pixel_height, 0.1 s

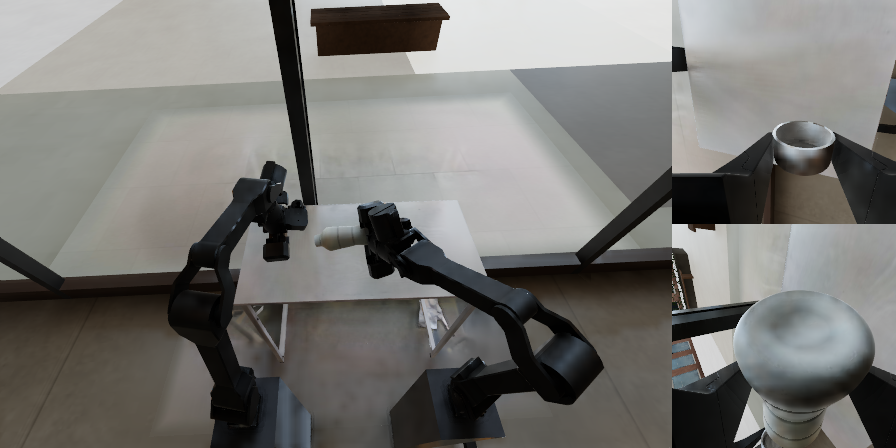R 58 623 467, -31 60 74, 17 80 -57, 55. L -170 650 488, 3 96 27, 7 27 -96, 34. Camera 845, -2 78 63, 100 3 0

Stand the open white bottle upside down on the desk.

R369233221504496492489 L283236189505492497490
